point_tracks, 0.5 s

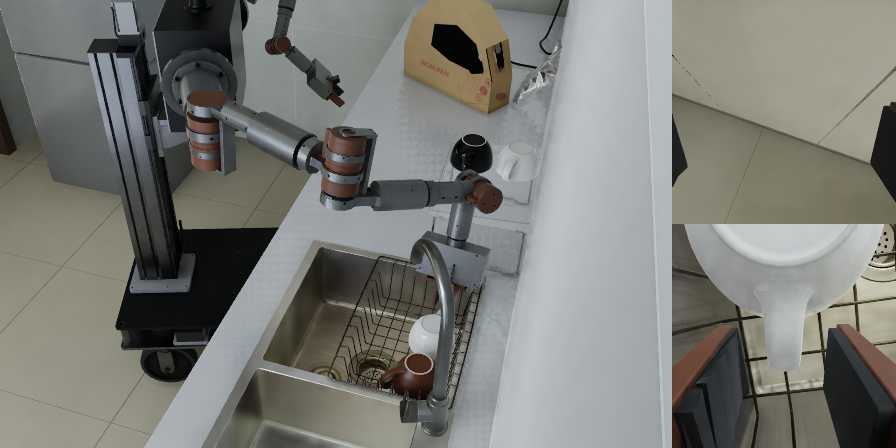R 241 170 1588, -11 89 43, -90 -27 34, 29. L 12 -456 2569, 69 55 47, 3 63 -78, 72. Base. Head -49 40. Camera 1136, 0 -78 -63
0: (453.8, 253.1, 1.536)
1: (454.7, 303.8, 1.580)
2: (433.8, 297.0, 1.597)
10: (316.1, 75.5, 2.513)
11: (339.9, 103.5, 2.533)
12: (339.0, 91.1, 2.605)
base: (0.000, 0.000, 0.000)
head: (-0.851, 0.700)

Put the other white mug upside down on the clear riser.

0: (453.2, 261.1, 1.557)
1: (453.9, 310.8, 1.601)
2: (433.6, 304.1, 1.618)
10: (316.1, 75.5, 2.513)
11: (340.0, 103.5, 2.533)
12: (339.0, 91.1, 2.605)
head: (-0.849, 0.699)
